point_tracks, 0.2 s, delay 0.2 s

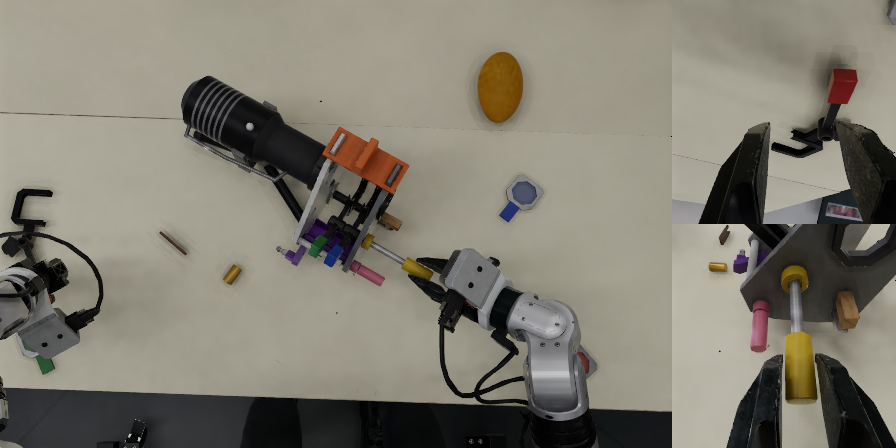R 105 58 742, -75 -32 58, 51 -84 20, 16. L -380 66 785, -15 -14 98, -88 48 -7, 36. Camera 840, 0 -25 -97
0: (509.3, 310.1, 0.673)
1: (413.5, 283.5, 0.739)
2: (427.3, 258.9, 0.746)
10: (11.3, 298.2, 0.667)
11: (26.3, 285.2, 0.783)
12: (65.5, 264.3, 0.787)

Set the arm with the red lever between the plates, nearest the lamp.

0: (509.4, 310.1, 0.673)
1: (416.7, 278.1, 0.741)
2: (424.4, 264.3, 0.745)
10: (5.3, 303.3, 0.679)
11: (13.0, 290.1, 0.791)
12: (53.7, 269.8, 0.799)
